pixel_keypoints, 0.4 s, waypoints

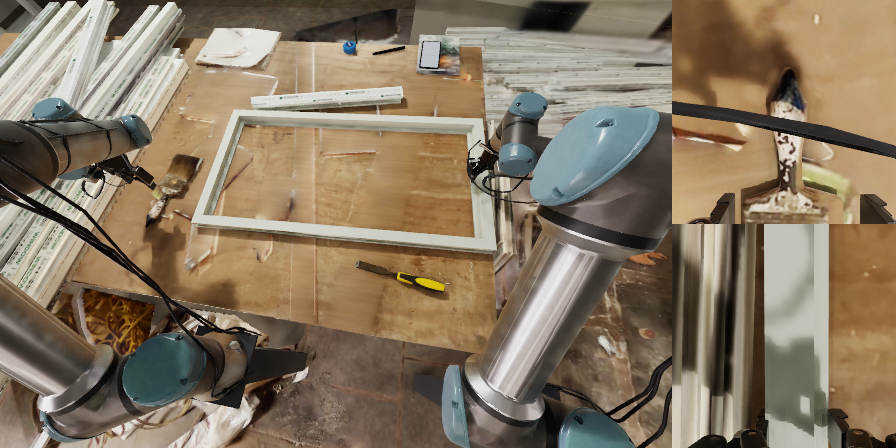R 485 -152 953, 8 42 90, -99 -9 13, 44. L -639 -131 940, 7 43 90, -95 -24 19, 87. Camera 859, -8 -42 -90

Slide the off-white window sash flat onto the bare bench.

R657401506646435508638434503 L281408500295436501323447499
